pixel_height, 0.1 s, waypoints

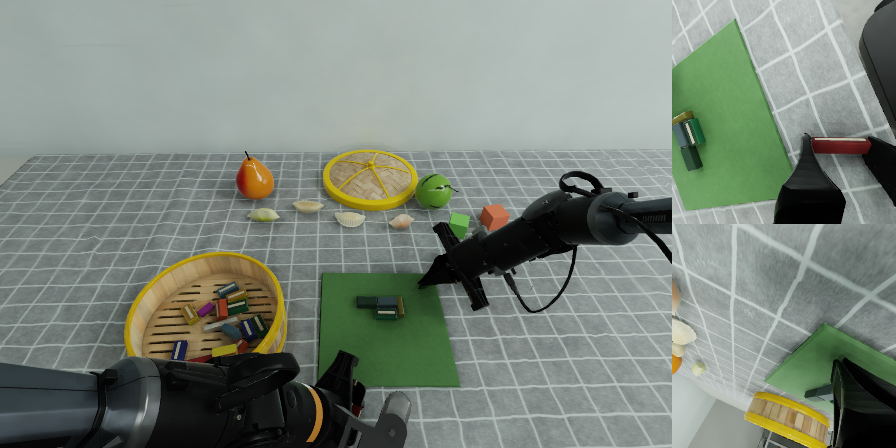R 153 488 379, -60 79 9, 31 34 -89, 0. L 15 485 161, 35 90 26, -37 39 -84, 47. Camera 507, 0 68 73, 100 0 0

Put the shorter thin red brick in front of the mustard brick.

R426284019500500499500 L353419031492482458495
